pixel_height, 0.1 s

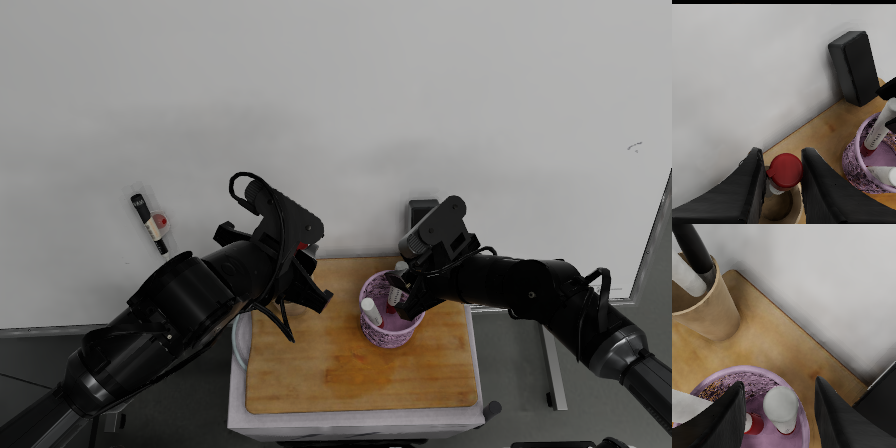R 77 672 249, -56 74 38, 68 14 72, 34. L -55 592 249, 32 72 61, 82 11 -56, 20. Camera 813, -2 90 43, 100 2 0

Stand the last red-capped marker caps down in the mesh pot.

R414273167502506503501 L297244254503497487489
